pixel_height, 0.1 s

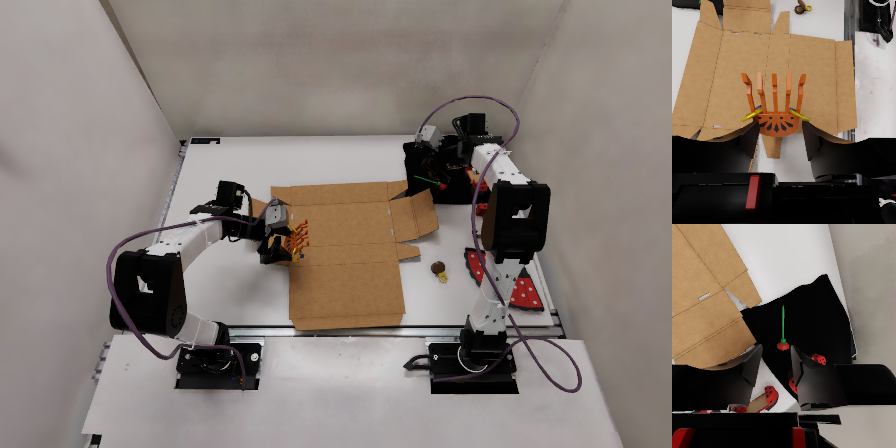R 278 823 719, -42 75 51, 47 -30 83, 43. L -135 821 477, 87 48 10, 12 1 -99, 70. Camera 946, -2 84 54, 100 2 0

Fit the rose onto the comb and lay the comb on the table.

R444173101493499492501 L290242125500500500458
